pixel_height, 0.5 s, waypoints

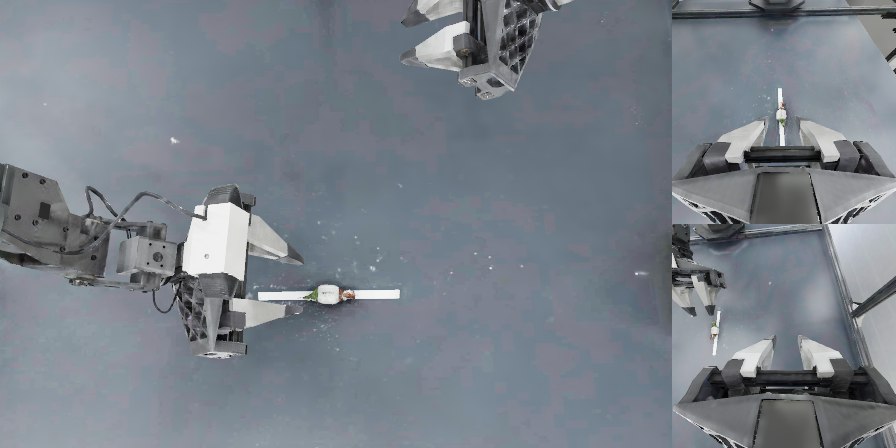R 73 652 383, -76 65 4, 6 1 100, 35. L -46 736 159, 81 58 -2, -3 0 -100, 44. Camera 795, 0 96 29, 100 0 0

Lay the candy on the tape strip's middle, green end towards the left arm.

R412038143500500500501 L250276097501499499501
